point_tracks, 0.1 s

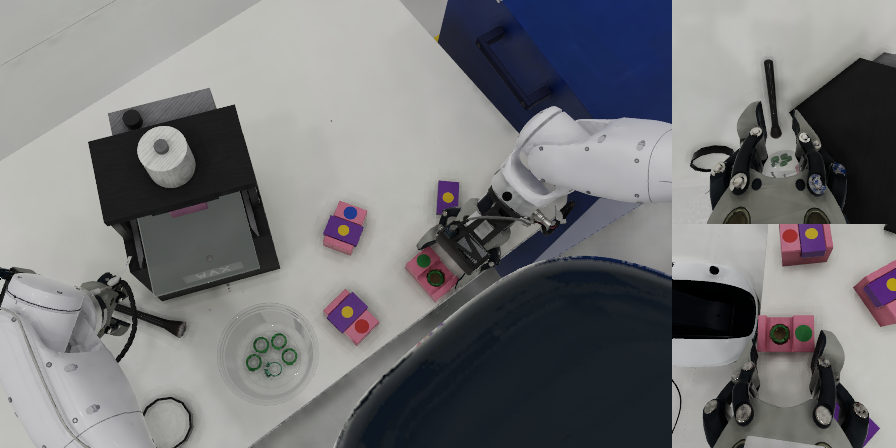R 157 61 1061, -58 65 49, -63 -74 24, 72. L -310 114 1013, 6 1 100, 33 -94 -1, 32. Camera 1052, 0 -31 -95
0: (497.4, 211.3, 1.002)
1: (462.9, 288.3, 1.051)
2: (421.4, 242.0, 1.072)
10: (82.1, 314.6, 0.893)
11: (123.1, 287.4, 1.013)
12: (111.1, 321.9, 1.013)

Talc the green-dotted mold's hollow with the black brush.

0: (497.3, 211.5, 1.002)
1: (459.0, 284.2, 1.053)
2: (425.0, 246.2, 1.070)
10: (81.8, 313.7, 0.893)
11: (122.5, 285.9, 1.012)
12: (110.4, 320.8, 1.013)
